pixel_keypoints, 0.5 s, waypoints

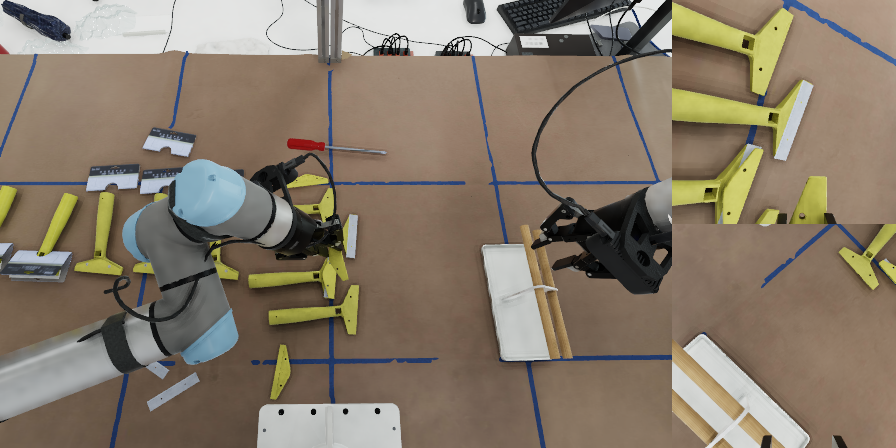R 346 49 595, -29 34 89, -68 -73 6, 45. L -10 44 679, 49 26 83, 84 -41 -36, 27. Camera 779, 2 -37 -93

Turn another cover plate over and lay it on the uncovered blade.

R815513515772569511740533529 L544522579533547600523544572
